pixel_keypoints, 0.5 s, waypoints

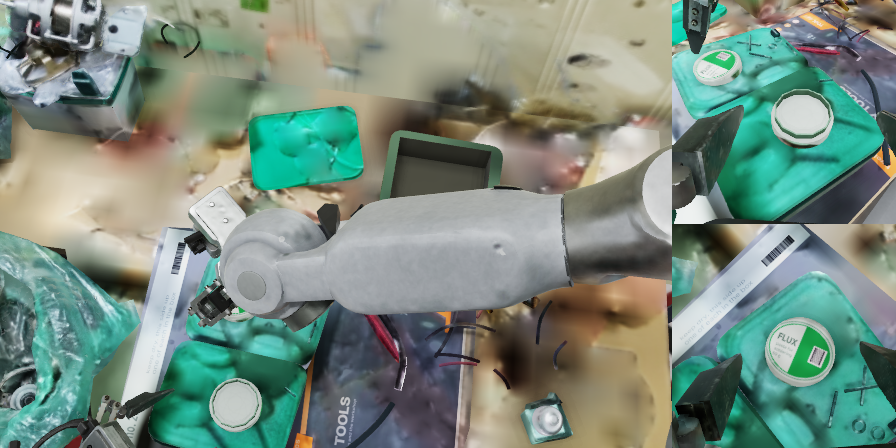R -131 76 936, -26 14 95, 71 -63 29, 80. L -164 223 838, 67 -29 69, 64 70 -32, 84. Camera 1010, 0 -42 -91

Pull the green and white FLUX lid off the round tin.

R410566466365615470424539470 L263868500384849499329739501
